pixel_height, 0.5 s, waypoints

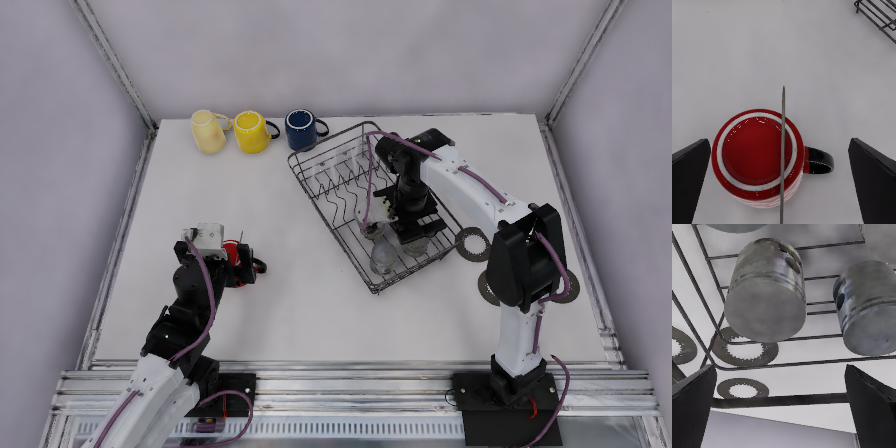R 155 819 489, -1 100 0, -39 0 92, 82. L -249 804 412, 6 26 96, 100 -1 -6, 86. Camera 954, -3 86 51, 100 3 0

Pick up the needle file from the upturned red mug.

R421221135498498498499 L230249151503502501500
